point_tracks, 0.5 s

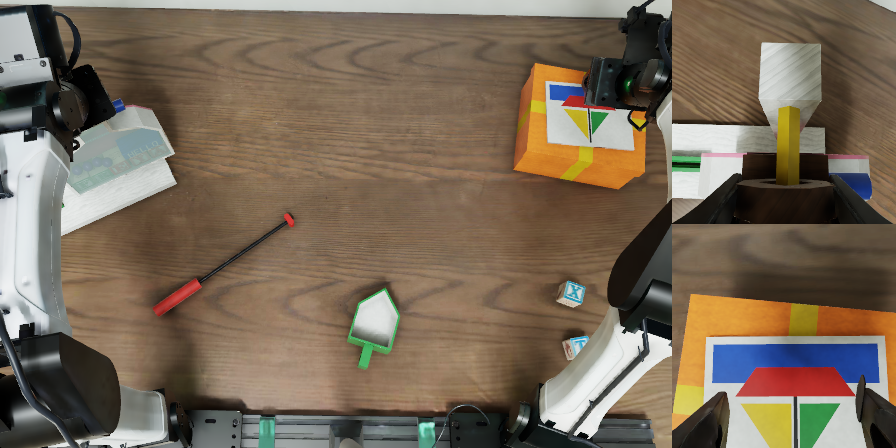R 418 -218 864, 3 -26 97, 100 8 -1, 60. L -344 -159 731, -31 -24 92, 88 -44 18, 40. Camera 892, 2 -33 -95
0: (646.9, 84.2, 0.748)
1: (581.4, 80.8, 0.864)
2: (633.1, 84.9, 0.863)
10: (58.7, 107.2, 0.621)
11: (94.2, 93.1, 0.736)
12: (49.9, 111.8, 0.726)

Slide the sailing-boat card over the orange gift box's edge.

0: (647.0, 84.2, 0.748)
1: (581.2, 80.8, 0.864)
2: (633.3, 84.9, 0.863)
10: (58.6, 107.7, 0.624)
11: (80.4, 98.5, 0.736)
12: (65.7, 104.5, 0.732)
